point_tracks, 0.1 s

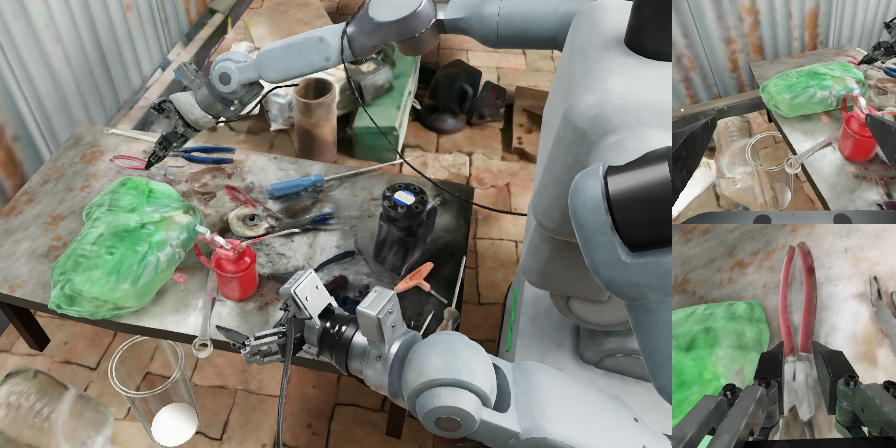R -408 -132 1268, -70 56 44, 25 -39 89, 22. L -121 100 751, -81 -21 55, 56 -57 60, 101. Camera 859, 0 -69 -72
0: (183.0, 130.1, 1.215)
1: (146.1, 167.2, 1.249)
2: (156.2, 161.7, 1.286)
10: (315.5, 328.9, 0.684)
11: (272.3, 271.3, 0.787)
12: (211.3, 332.1, 0.715)

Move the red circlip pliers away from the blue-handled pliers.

0: (184.0, 132.8, 1.220)
1: (150.0, 168.3, 1.265)
2: (154.9, 165.6, 1.283)
